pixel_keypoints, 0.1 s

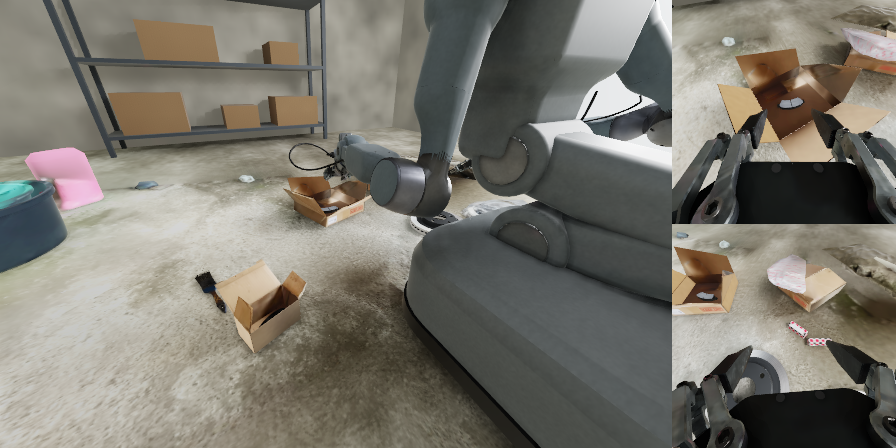R 534 -240 1164, -50 26 83, 75 -35 56, 101. L -8 -186 1040, -21 12 97, 97 -6 22, 62. Camera 569, 0 -88 -48

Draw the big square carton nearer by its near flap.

L508418492509432491494429497
